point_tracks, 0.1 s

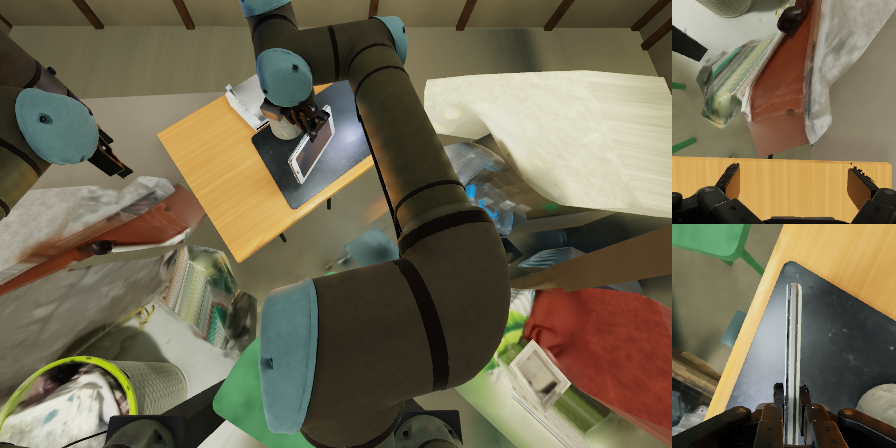R -64 -220 724, 14 40 91, -87 -40 30, 13. L -453 -137 618, -1 31 95, -60 -76 24, 87. Camera 759, 1 -31 -95
0: (297.3, 95.1, 0.616)
1: (315.7, 136.0, 0.719)
2: (304.2, 131.9, 0.730)
10: (70.0, 121.2, 0.504)
11: (107.8, 140.3, 0.631)
12: (129.4, 176.8, 0.605)

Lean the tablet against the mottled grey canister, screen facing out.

0: (296.3, 87.5, 0.629)
1: (309.3, 130.6, 0.733)
2: (304.3, 126.4, 0.740)
10: (69.8, 121.3, 0.504)
11: (107.7, 140.3, 0.631)
12: (129.3, 176.9, 0.605)
